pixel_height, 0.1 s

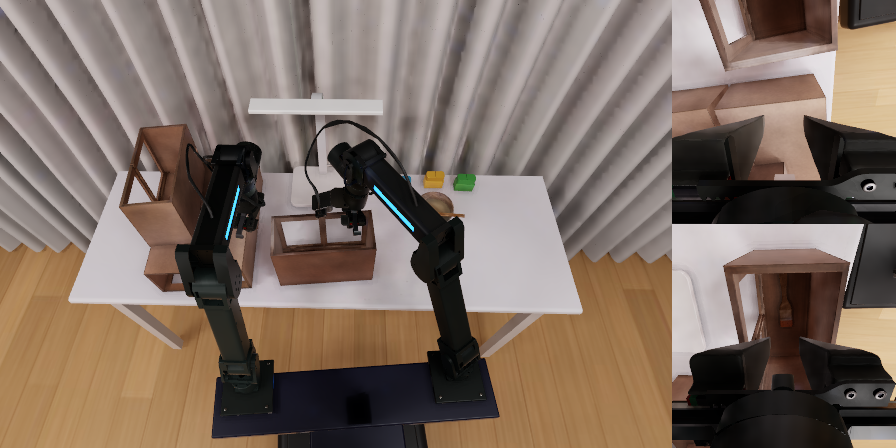R 21 882 549, -11 99 -1, 4 0 -100, 27. L -230 865 533, -9 100 -1, -11 -2 -99, 35. Camera 1121, -2 85 52, 100 2 0

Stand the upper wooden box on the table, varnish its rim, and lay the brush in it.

R353216261499498510501 L251224256500500500501
